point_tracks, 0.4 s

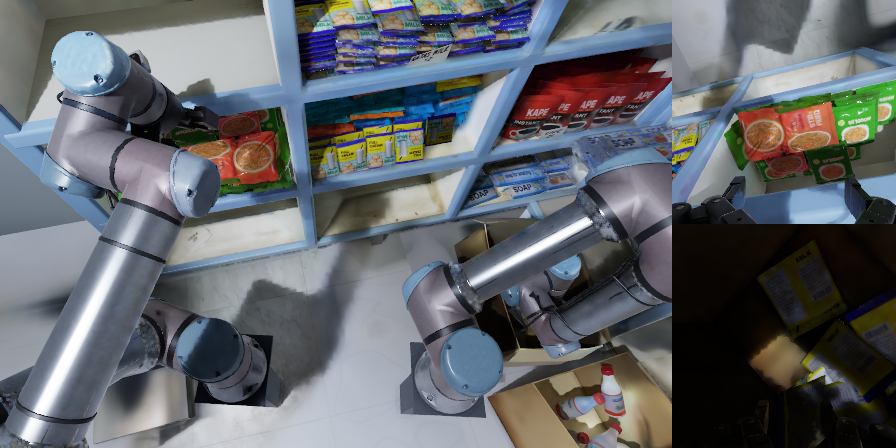R 636 246 1246, 25 49 84, -74 -46 49, 49. L -290 -187 785, 2 0 100, -100 -3 2, 88. Camera 1346, 0 -49 -87
0: (549.1, 290.1, 1.145)
1: (552.9, 310.0, 1.229)
2: (530.7, 297.5, 1.263)
10: (159.2, 110.0, 0.665)
11: (159.9, 126.9, 0.786)
12: (214.7, 128.5, 0.784)

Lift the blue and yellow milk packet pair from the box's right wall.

0: (547.4, 290.9, 1.159)
1: (551.4, 310.6, 1.243)
2: (529.4, 298.2, 1.277)
